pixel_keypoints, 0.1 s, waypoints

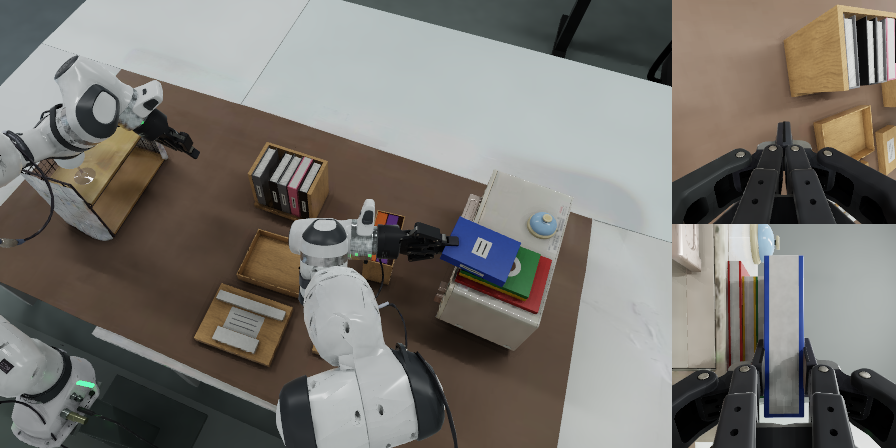R 250 45 1054, 100 5 -3, -1 -50 -86, 27. L -363 -180 1246, 54 41 73, 75 15 -64, 1. Camera 1189, 0 -50 -87

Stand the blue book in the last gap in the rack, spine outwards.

R541484450594497459598491480 L321356500362395498356395502
